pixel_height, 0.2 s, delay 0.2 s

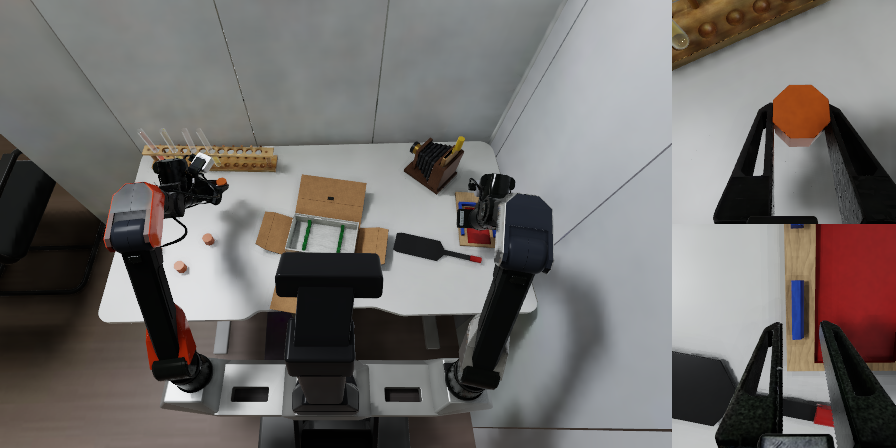R 364 916 503, 3 90 42, 100 0 -7, 19. L -344 895 620, 38 62 69, 88 -2 -47, 27. Camera 986, -1 88 48, 100 1 0

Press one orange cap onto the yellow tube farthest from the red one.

R469221071500500500501 L219142196510448502473
